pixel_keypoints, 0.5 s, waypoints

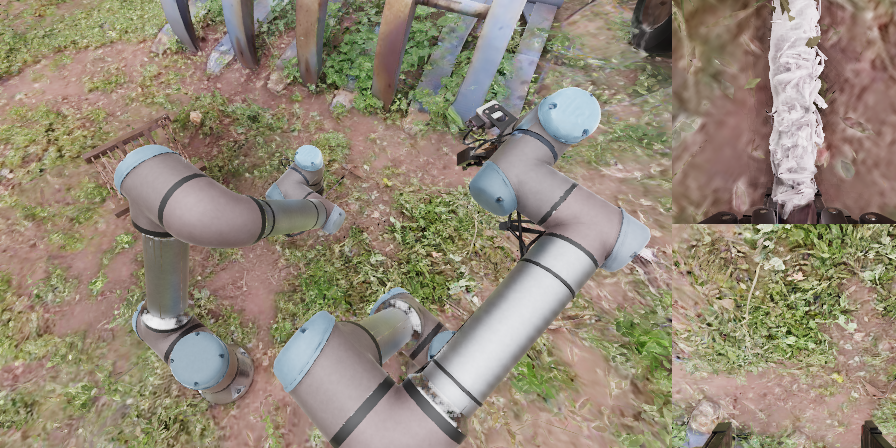R 332 -131 801, 3 6 100, -100 -2 3, 88. L -76 -61 1265, 0 39 92, -74 -62 26, 23. Camera 1075, -2 -51 -86

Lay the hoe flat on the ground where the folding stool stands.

L429446357433471368438477373
